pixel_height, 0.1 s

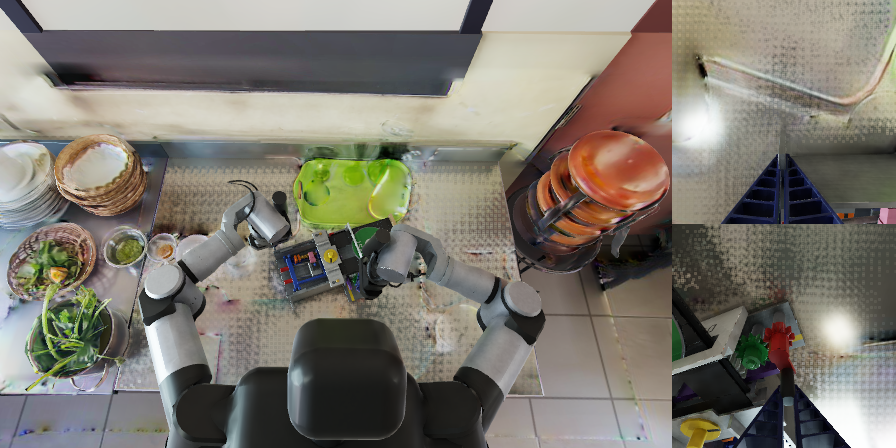R 82 1073 291, -18 98 0, 1 0 -100, 10. L -175 1113 432, -6 98 16, 94 0 34, 5. Camera 1171, 2 91 41, 100 -2 0

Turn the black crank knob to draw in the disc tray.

R359286097500500499490 L273245059500500500495
